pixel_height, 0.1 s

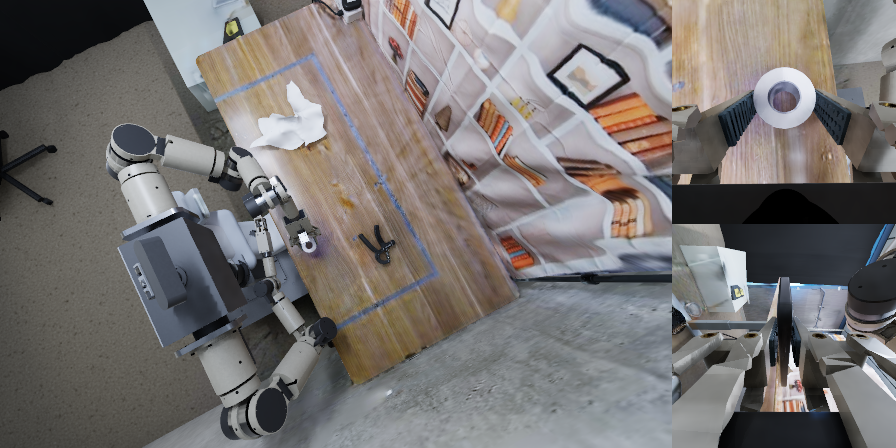R -318 1225 201, -22 0 97, 0 -100 0, 12. L -107 1169 52, 19 87 -46, -92 -1 -39, 53. Camera 1232, 0 99 11, 100 0 0

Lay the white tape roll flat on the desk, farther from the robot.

R258208007500500500488 L313232071500478500485
